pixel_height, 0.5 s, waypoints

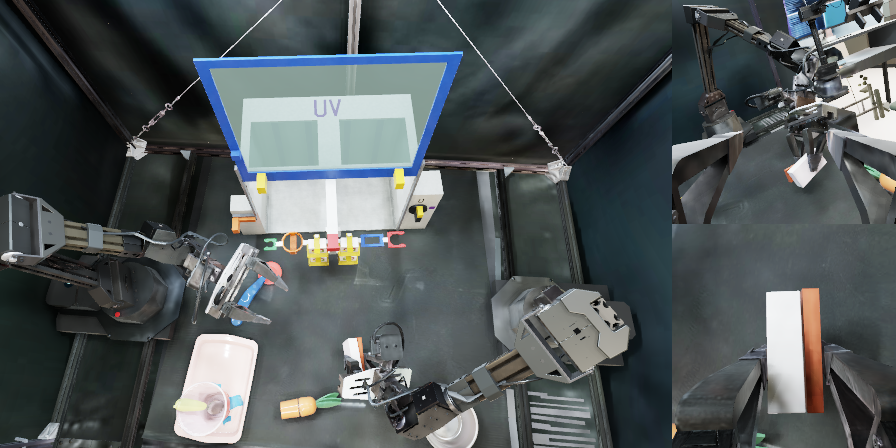R 48 939 78, -37 73 58, 92 37 12, 31. L -112 778 165, 86 -5 -50, -47 30 -83, 61. Camera 1000, 1 92 39, 100 -1 0

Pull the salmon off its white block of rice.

R352355074498467529469 L278314219502507498501
